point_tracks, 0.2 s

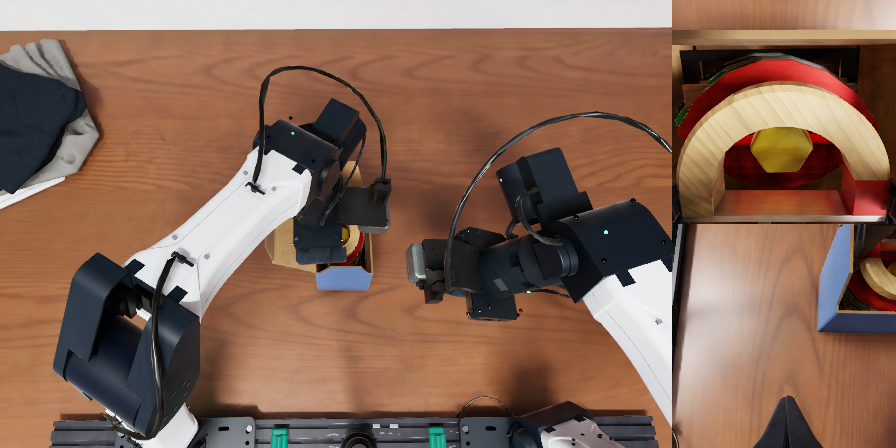R 128 82 610, -55 31 78, -4 -94 35, 0. L -13 13 727, 14 36 92, 3 93 -36, 82. Camera 795, 0 -34 -94
0: (516.9, 266.2, 0.517)
1: (437.8, 296.7, 0.607)
2: (436.1, 281.1, 0.614)
10: (312.5, 200.9, 0.616)
11: (328.4, 265.1, 0.709)
12: (326.6, 201.8, 0.746)

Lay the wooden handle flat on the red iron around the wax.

0: (516.9, 266.0, 0.517)
1: (437.8, 296.7, 0.607)
2: (436.1, 281.1, 0.614)
10: (314.3, 203.4, 0.617)
11: (330.4, 263.9, 0.712)
12: (328.7, 204.4, 0.745)
